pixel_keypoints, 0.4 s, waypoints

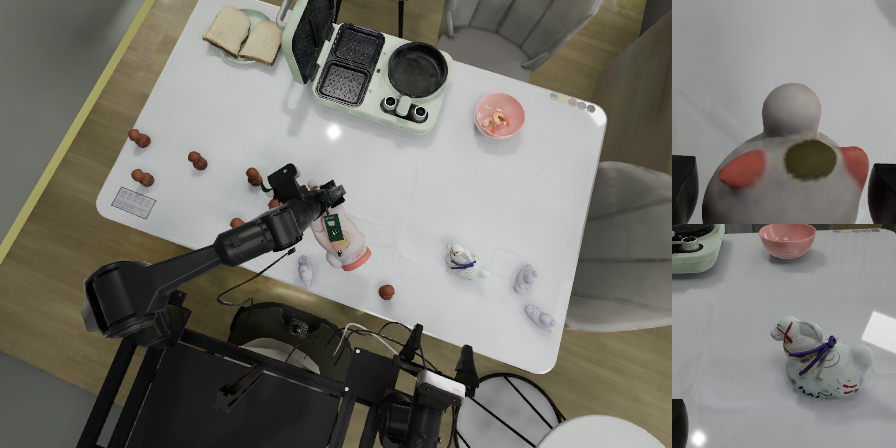R 208 231 713, 34 -80 49, 93 35 -8, 83. L -38 -55 787, 25 -28 93, 86 -38 -34, 64. Camera 944, 0 -21 -98

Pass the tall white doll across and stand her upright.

R592770500579659500631690500 L454492463499454437482453433
